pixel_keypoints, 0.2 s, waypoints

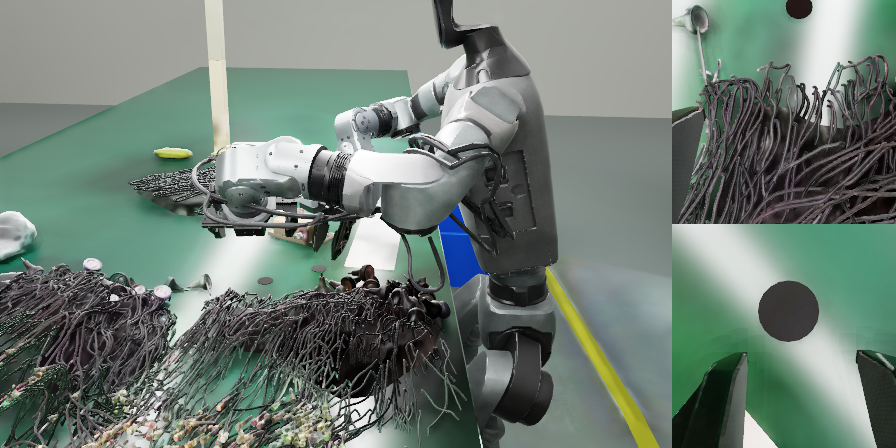R -17 46 1061, -29 95 11, -66 -29 69, 39. L -108 11 816, -2 38 93, 100 -2 3, 82. Camera 468, 0 -93 -37

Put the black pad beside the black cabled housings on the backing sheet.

R508441494499549490476531493 L411459500458513501383515500
